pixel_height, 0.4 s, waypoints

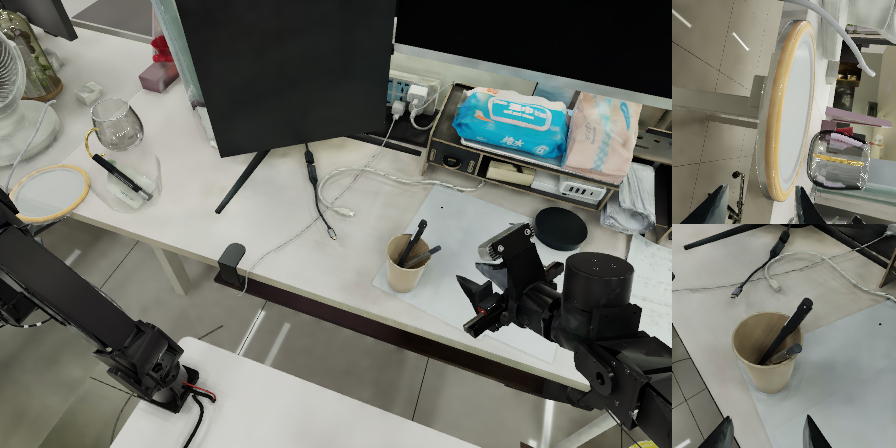R 195 558 349, -48 48 73, 83 0 55, 34. L -594 715 541, -19 28 94, -7 -96 27, 33. Camera 726, 0 78 62, 100 0 0

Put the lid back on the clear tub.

R473275168500500500499 L042223003512502502501
